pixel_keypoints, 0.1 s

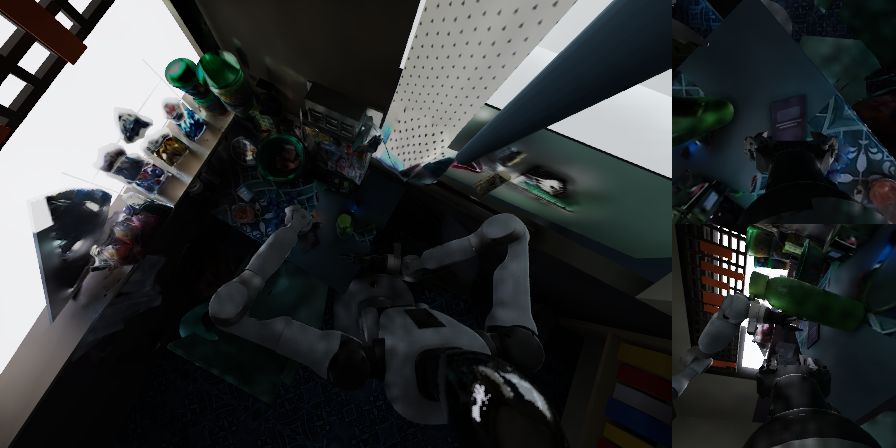R 26 138 1056, -98 -13 16, 17 -4 98, 49. L -140 42 1174, 0 17 98, -95 30 -5, 102. Camera 1192, 0 -17 -98

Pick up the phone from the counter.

R534554500505550506507546494 L467507502459519502483507502
